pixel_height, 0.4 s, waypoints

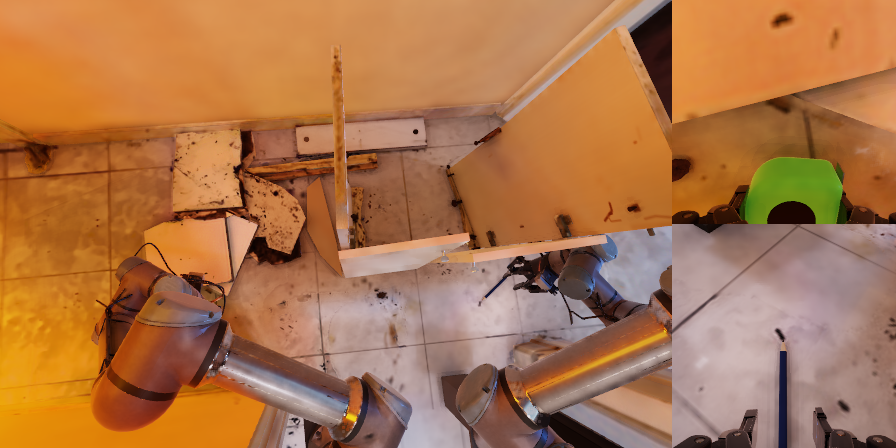R 633 1178 -14, -33 90 -29, -66 0 75, 45. L -363 1197 -117, -3 96 -27, 99 -1 -11, 68. Camera 1241, 5 99 14, 100 -5 0

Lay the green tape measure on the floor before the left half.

R512281067500500500499 L246316067500445500460
